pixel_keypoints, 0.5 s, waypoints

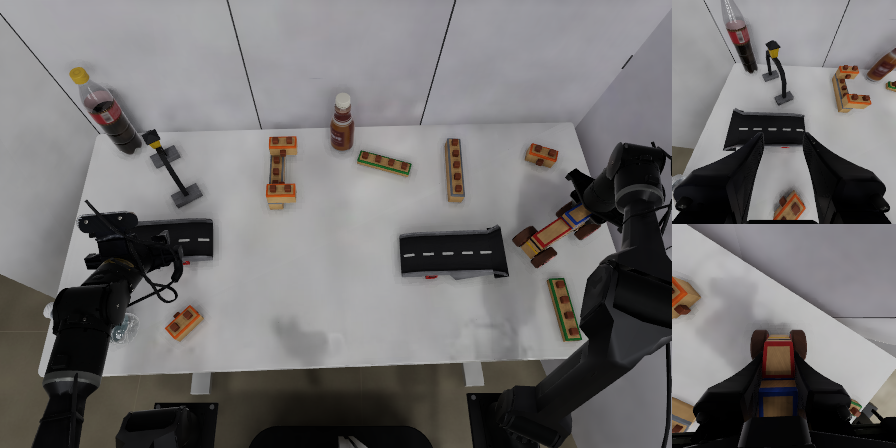R 514 -23 861, 18 33 92, 51 77 -38, 31. L -325 26 728, -8 -36 93, 99 -10 5, 47. Camera 852, 0 -43 -90

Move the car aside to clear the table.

R768453513738477509752499514 L288570501333520501298525501
